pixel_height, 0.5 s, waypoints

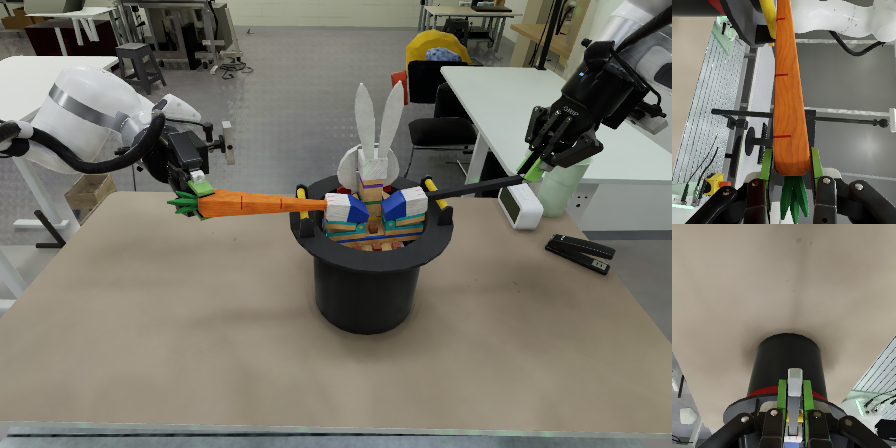R 312 297 515, -38 92 -6, 17 0 -99, 12. L -184 308 436, 63 9 -77, 15 -99 1, 30. Camera 562, 1 62 78, 100 -1 0

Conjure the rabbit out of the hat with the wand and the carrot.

R530171266500500500526 L205200256499500500526
